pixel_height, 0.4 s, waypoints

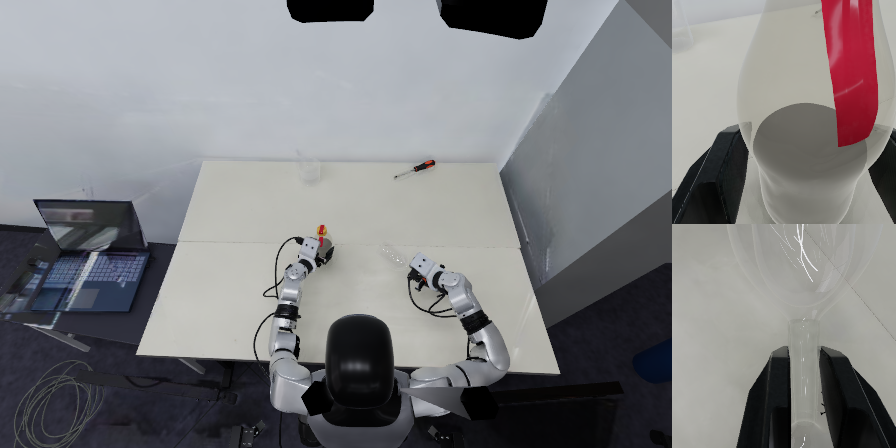R 210 937 476, -49 67 56, 60 -20 77, 13. L -55 958 585, 48 28 83, 87 -1 -49, 58. Camera 1043, -1 82 57, 100 2 0

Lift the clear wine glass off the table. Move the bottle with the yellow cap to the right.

R413273106500499502487 L324243094503501499459
